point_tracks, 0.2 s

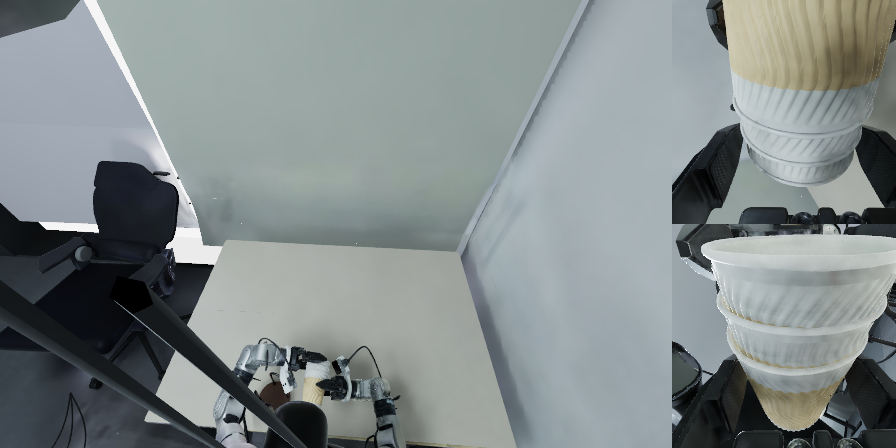R -61 474 841, -90 -27 -35, -44 58 69, 64. L -55 425 888, 90 28 32, -43 57 70, 77. Camera 1106, 1 -71 -71
0: (351.2, 390.4, 0.883)
1: (320.8, 384.8, 0.812)
2: (309.3, 390.4, 0.870)
10: (280.0, 358.0, 0.849)
11: (312.0, 366.8, 0.921)
12: (324.3, 359.5, 0.854)

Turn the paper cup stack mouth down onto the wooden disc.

0: (351.2, 390.4, 0.883)
1: (320.6, 384.9, 0.813)
2: (309.4, 390.3, 0.869)
10: (281.2, 358.3, 0.850)
11: (313.2, 366.7, 0.922)
12: (325.1, 359.5, 0.858)
